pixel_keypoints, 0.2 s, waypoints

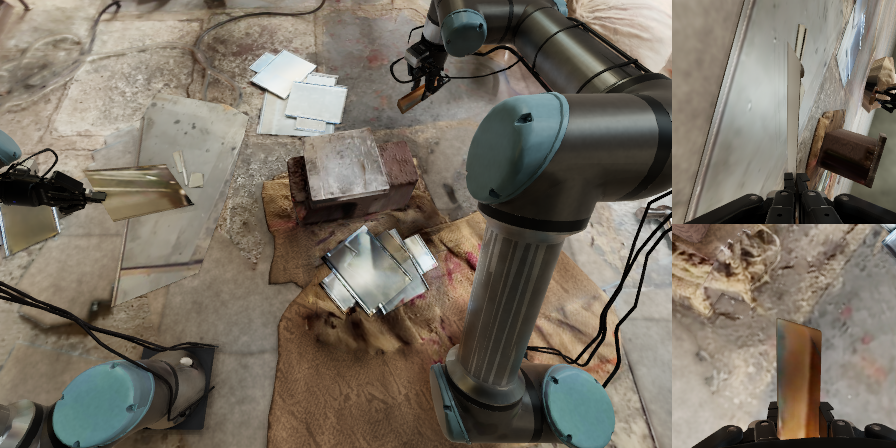R 242 -378 871, 1 38 93, -62 -72 30, 34. L -586 -65 756, 89 9 45, 40 -62 -68, 5. Camera 776, -1 -38 -93

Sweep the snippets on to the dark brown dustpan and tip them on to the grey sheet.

R596248500586307506581300494 L179474452247482464247489457
